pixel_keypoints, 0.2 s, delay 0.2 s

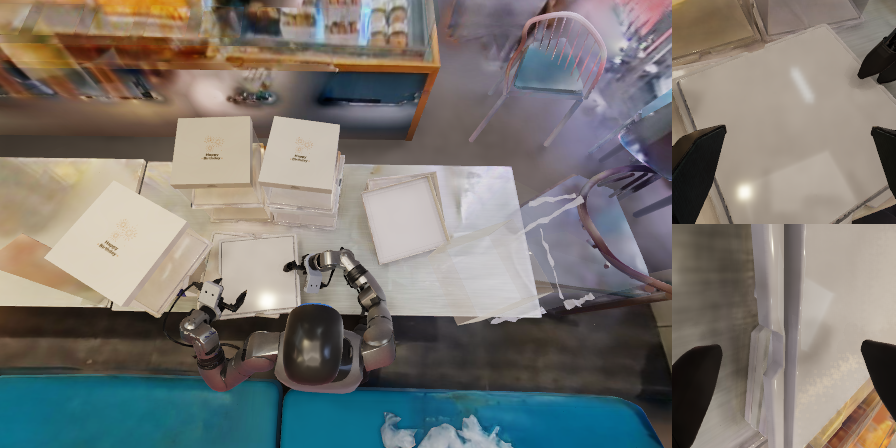R -136 156 1084, -66 32 68, -74 -17 -65, 80. L -305 184 942, 35 -50 79, 91 37 -18, 82. Camera 1150, 1 -35 -94

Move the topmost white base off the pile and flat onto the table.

R486558526464571501448565491
